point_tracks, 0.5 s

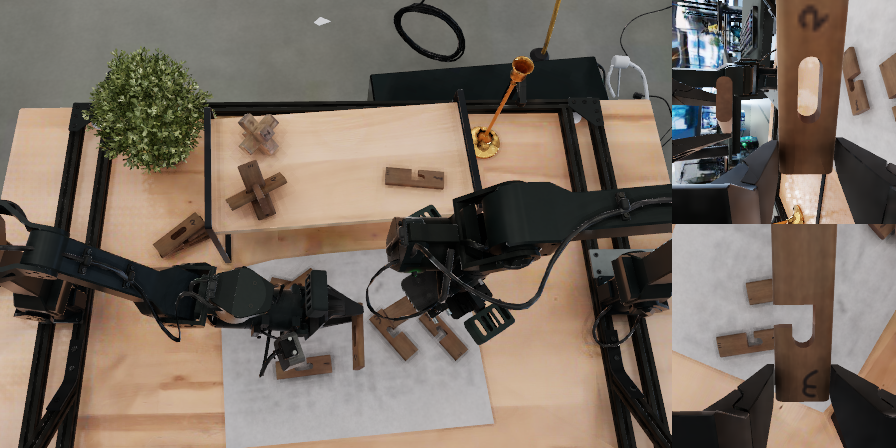R 138 89 763, -15 40 90, -53 -81 27, 28. L 23 126 790, 95 10 30, -31 43 85, 28. Camera 926, 1 -35 -94
0: (469.1, 258.7, 0.654)
1: (446.8, 303.3, 0.757)
2: (426.8, 274.0, 0.769)
10: (268.9, 307.9, 0.754)
11: (346.6, 317.5, 0.810)
12: (357.8, 307.6, 0.770)

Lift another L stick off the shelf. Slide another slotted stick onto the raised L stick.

0: (467.4, 265.7, 0.653)
1: (439.6, 300.3, 0.759)
2: (430.9, 288.2, 0.764)
10: (271.3, 308.2, 0.761)
11: (354.8, 312.1, 0.794)
12: (358.1, 308.8, 0.776)
